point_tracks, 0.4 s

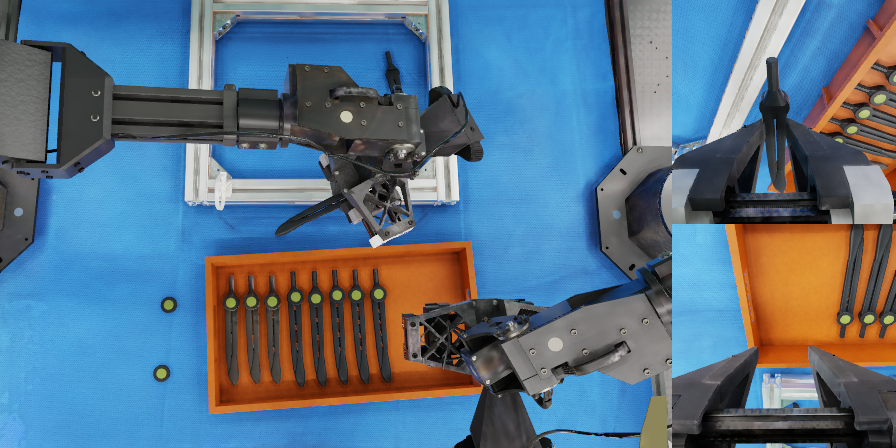R 138 111 660, -4 7 100, -100 4 -4, 38. L 11 -33 714, -21 25 94, 45 88 -13, 12. Camera 787, 4 -19 -98
0: (492.8, 338.0, 0.541)
1: (486.2, 323.1, 0.661)
2: (434.3, 325.6, 0.659)
10: (371.9, 161.6, 0.600)
11: (351.0, 208.6, 0.712)
12: (338.8, 185.2, 0.716)

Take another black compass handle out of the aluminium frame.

0: (486.1, 336.9, 0.540)
1: (480.9, 322.4, 0.661)
2: (428.8, 324.5, 0.658)
10: (355.6, 178.2, 0.582)
11: (342.4, 222.4, 0.694)
12: (330.2, 210.6, 0.696)
